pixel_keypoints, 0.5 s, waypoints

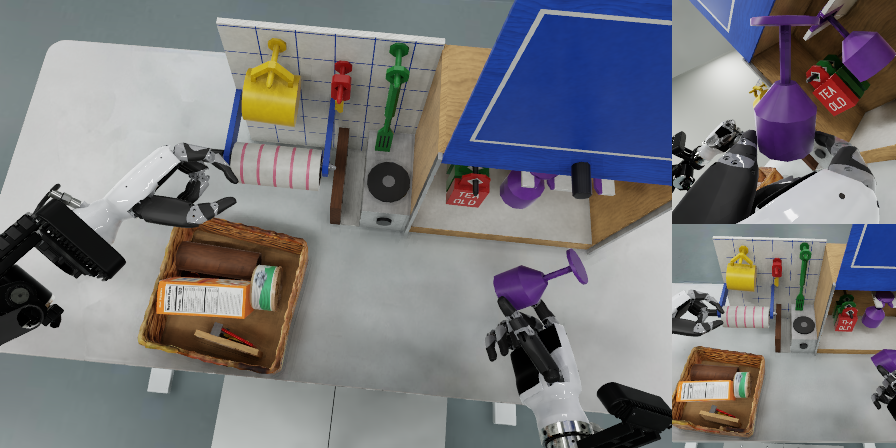R 212 85 624, -52 -85 0, 47 -29 84, 48, tips -3 133 204, -1 183 211, -20 118 166, -41 124 160, -62 131 156. L -119 -39 591, 98 10 18, 9 -99 4, 16, tips 13 124 200, 15 161 215, 27 115 170, 49 119 164, 70 124 158. Camera 757, 1 -32 -95

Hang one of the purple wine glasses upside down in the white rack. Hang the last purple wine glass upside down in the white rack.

R769697482705575561716565483i500500500m500500500r500500500 L290433500400424500397478500t500500500i500500500m500500500
